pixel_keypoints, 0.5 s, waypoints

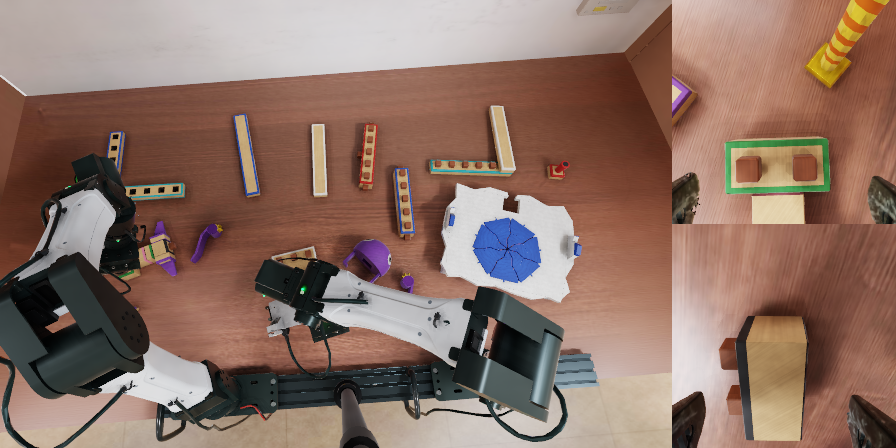R -24 170 723, 0 32 95, -29 -91 31, 69. L -449 60 734, -47 45 76, -34 -89 32, 78. Camera 786, 0 -32 -95

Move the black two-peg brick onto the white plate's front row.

R487618521496660518483597517 L281506499278511501285580499
